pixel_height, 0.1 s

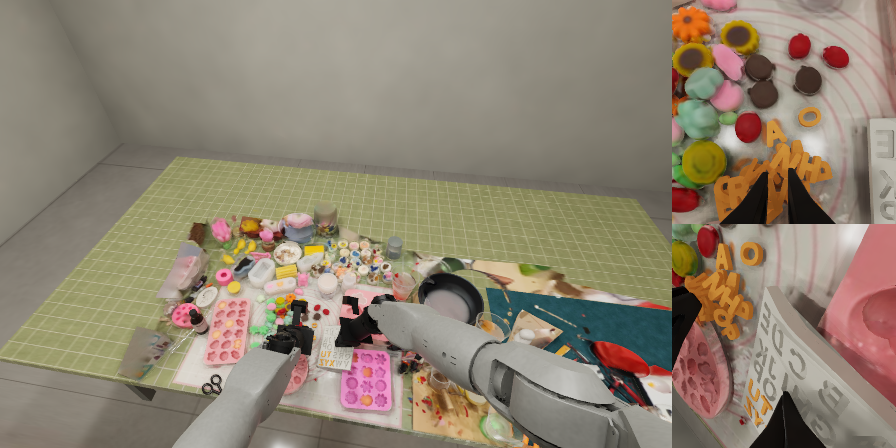R 5 915 449, -59 81 0, 80 58 18, 0. L -101 916 478, 14 78 61, 98 -2 -20, 12. Base. Camera 953, 0 70 72, 100 0 0

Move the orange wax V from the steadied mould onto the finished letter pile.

R338343037500500500500 L302333036500500500497 B500500500
